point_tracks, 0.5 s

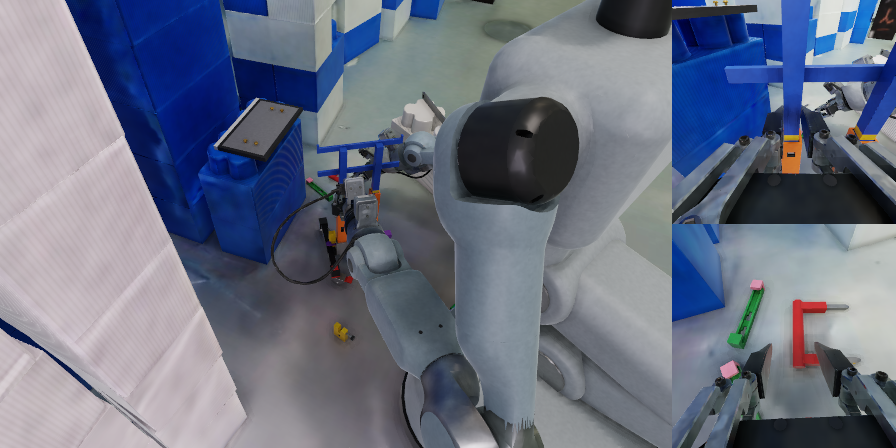R 53 -155 1398, -61 18 77, 56 -59 58, 45. L 17 -93 1022, -19 -53 82, 98 -14 14, 16. Camera 1000, 0 -67 -75
0: (377.0, 166.6, 1.306)
1: (346.6, 182.2, 1.380)
2: (357.2, 171.8, 1.417)
10: (354.3, 210.7, 0.923)
11: (350.2, 184.3, 1.024)
12: (335.6, 186.3, 1.019)

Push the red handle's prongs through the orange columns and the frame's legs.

0: (374.4, 167.2, 1.319)
1: (345.2, 181.8, 1.397)
2: (356.4, 172.0, 1.433)
10: (354.3, 210.8, 0.923)
11: (346.9, 184.9, 1.023)
12: (338.8, 185.9, 1.020)
